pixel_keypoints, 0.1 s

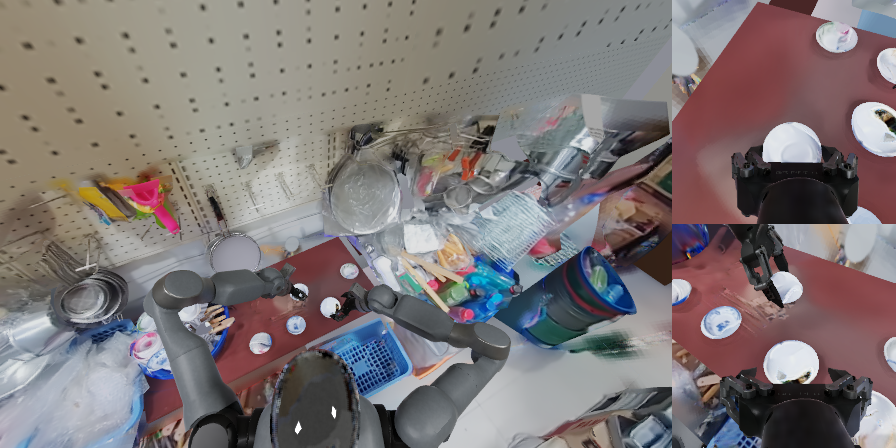R -4 355 1275, -56 29 77, 47 -65 59, 102. L -162 304 1330, 26 32 91, 78 48 -40, 82. Camera 1245, 2 -66 -75

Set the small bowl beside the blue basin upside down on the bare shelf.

R516619504492640504506606504 L453596503472609505457593500
